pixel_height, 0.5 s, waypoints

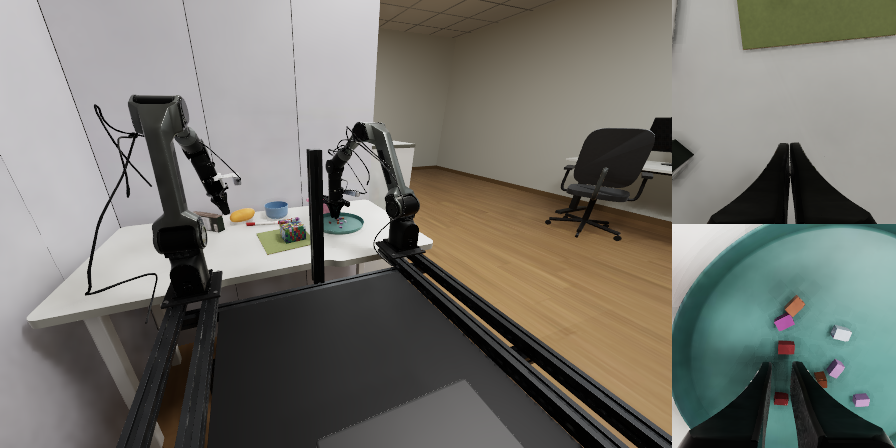R -2 412 1066, 1 100 -1, 72 -2 -69, 13. L -392 308 841, 24 97 9, 42 -2 -91, 0. Camera 442, 0 39 92, 100 0 0

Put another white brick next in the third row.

R338216033514412501499 L226211135500500501500
